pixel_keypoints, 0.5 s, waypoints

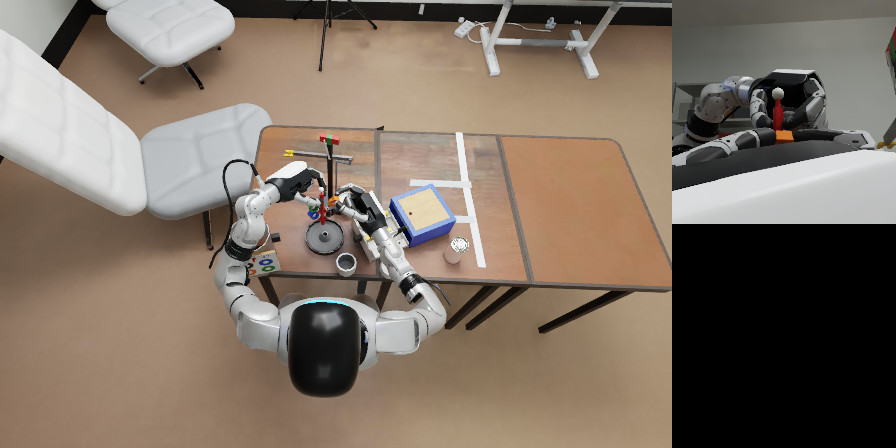R 2 -68 1002, -83 -26 -50, -2 -87 50, 13, tips -19 122 166, -20 145 170, -20 111 95, -39 113 88, -57 125 83. L -35 -69 982, 73 49 47, 30 -85 43, 11, tips 5 123 166, 5 146 168, 13 112 98, 34 115 95, 53 125 92. Camera 1067, 0 -49 -87

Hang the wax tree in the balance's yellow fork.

R535481499500469503500458498t500500500i500500500l500500500 L451424500488456498486466502t500500500i500500500
